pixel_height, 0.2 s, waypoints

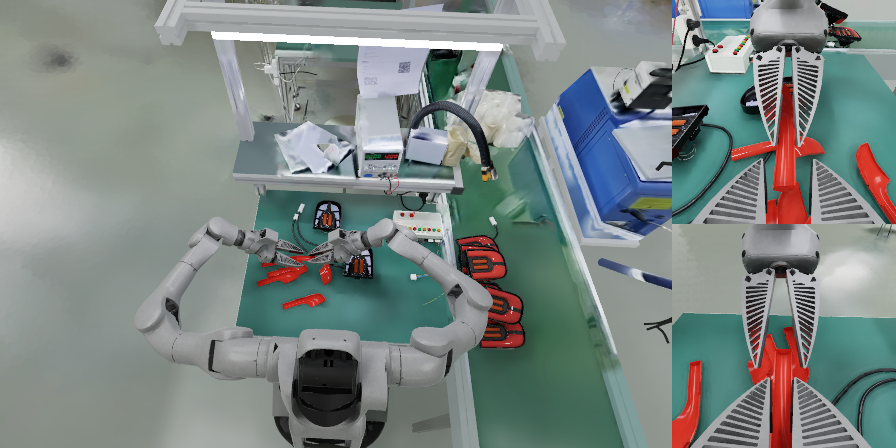R -72 1280 616, -79 62 1, 1 0 100, 19. L -121 1283 615, 79 61 -1, 0 -1 -100, 45. Camera 1384, 1 86 51, 100 -1 0

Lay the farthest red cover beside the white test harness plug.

R313258102500500500481 L300257099501500500501
